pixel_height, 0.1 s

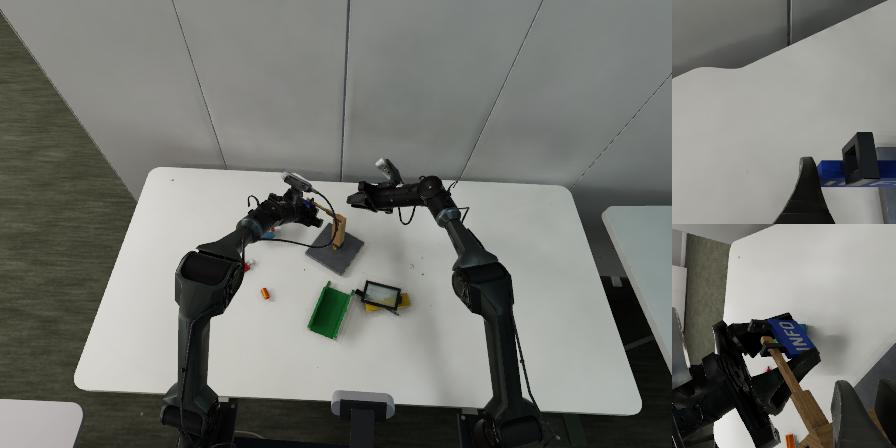R 71 875 618, -81 53 24, 56 82 10, 16. L -61 927 630, 38 70 61, 85 0 -53, 55. Camera 1042, 2 85 53, 100 -3 0

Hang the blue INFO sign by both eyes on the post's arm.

R354201167500500500499 L309210113499500500459
